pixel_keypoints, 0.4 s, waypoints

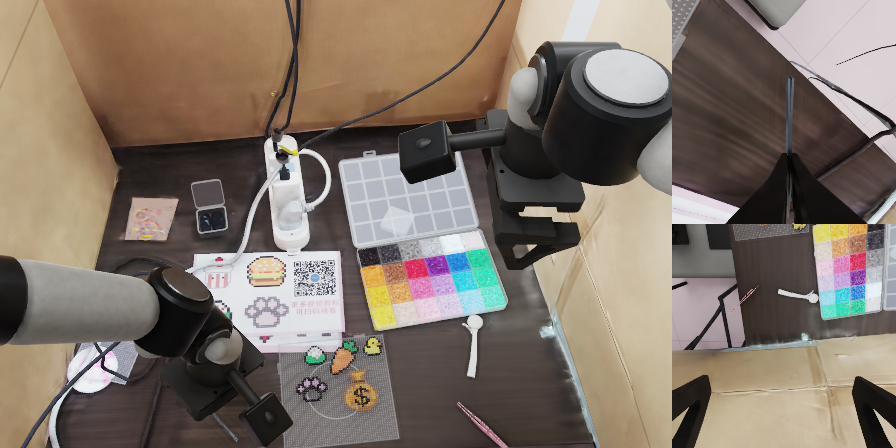R 161 -4 610, 0 60 80, 1 -80 60, 89. L -152 217 792, -19 69 70, -68 43 -60, 3. Camera 827, 0 -57 -82

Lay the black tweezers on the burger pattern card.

L416585557410689547417673545
